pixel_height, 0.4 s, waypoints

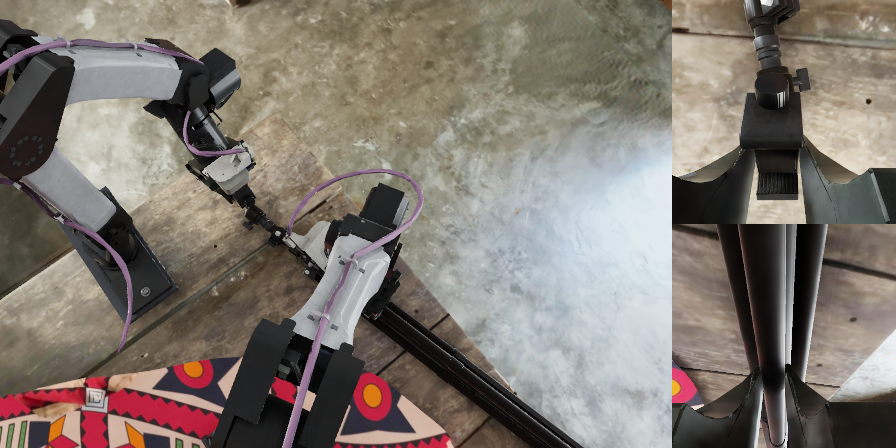R 64 848 149, 1 100 -2, 62 1 78, 14. L -166 838 337, 45 70 -55, -75 -3 -66, 30. Camera 893, 0 95 32, 100 0 0

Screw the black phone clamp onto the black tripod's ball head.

R377304045501498501486 L234189061500500500470
